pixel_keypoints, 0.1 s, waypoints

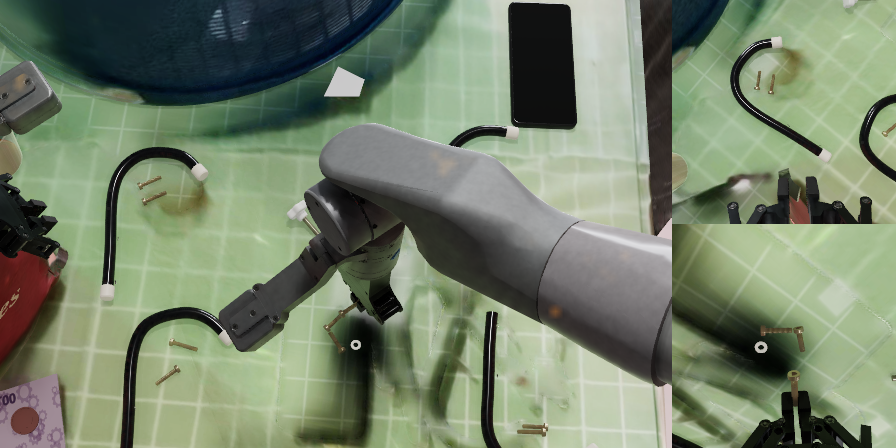R 27 75 960, 0 38 92, -58 -75 31, 3. L -280 -7 885, 37 8 92, 61 73 -31, 13. Camera 965, 0 -39 -92

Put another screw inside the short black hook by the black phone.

R562497515567556519555537516 L122470500212508500194470500
